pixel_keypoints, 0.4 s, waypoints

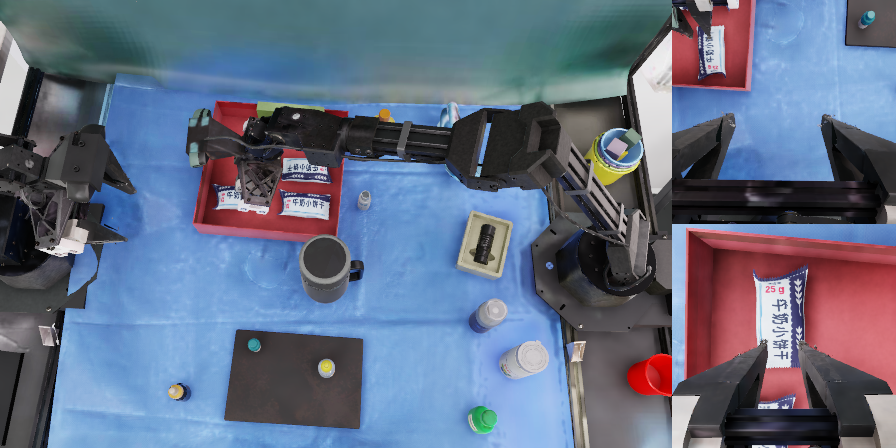R -155 -69 962, -39 33 86, 0 -94 35, 21. L -288 -15 758, 52 31 80, -4 94 -34, 64. Camera 942, 1 -35 -94

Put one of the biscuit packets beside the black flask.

R430395499409470493411410506 L205434500283530499294439501
